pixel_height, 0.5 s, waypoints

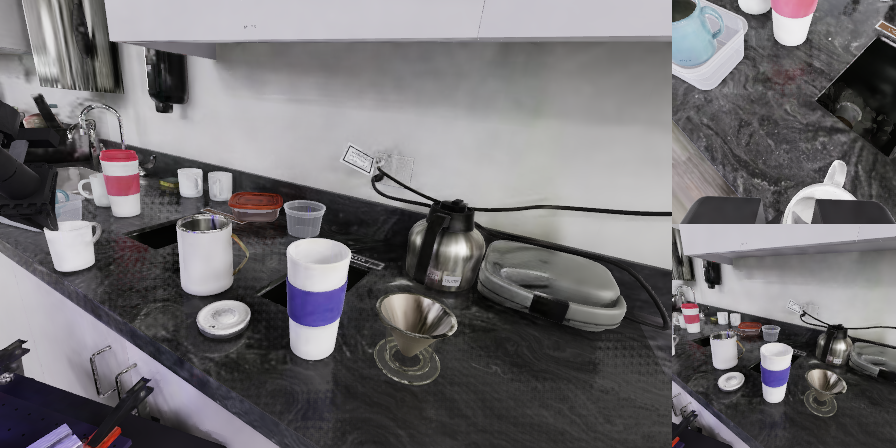R -530 270 593, -8 69 72, 98 -7 18, 6. Camera 348, 3 34 94, 100 -8 0

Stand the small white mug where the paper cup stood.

R051228079506502501494
